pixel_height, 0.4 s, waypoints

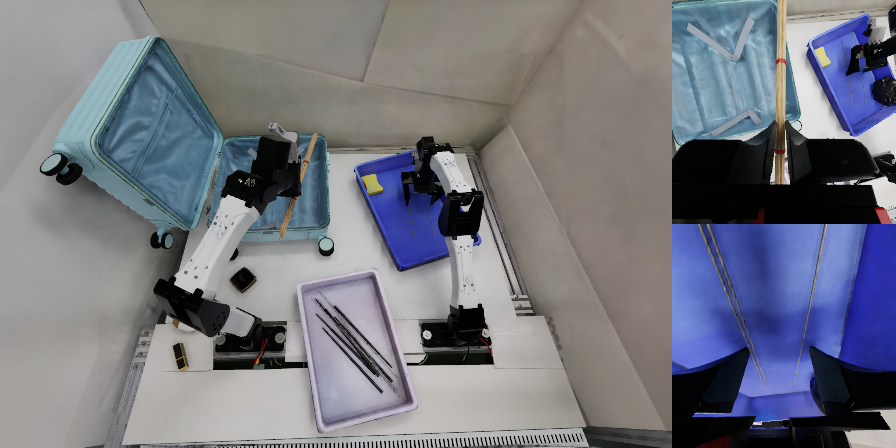R 322 929 666, 0 100 10, 100 -1 3, 94. L -110 640 513, 20 63 75, 98 -10 -18, 14. Camera 946, 0 86 52, 100 0 0

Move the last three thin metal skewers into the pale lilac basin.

R418201016499498501471 L296185306500500500486
